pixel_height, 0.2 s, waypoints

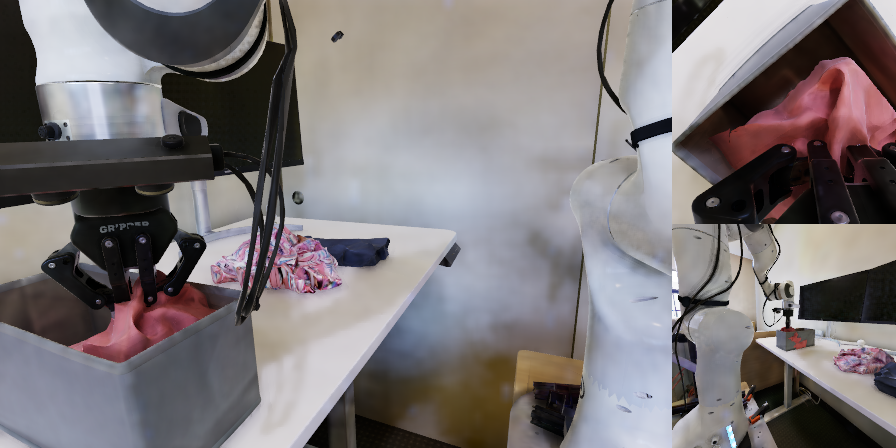R -189 173 339, 0 100 2, -92 0 -38, 10. Camera 287, -1 22 97, 100 3 0

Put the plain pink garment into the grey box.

R145339108498502500490
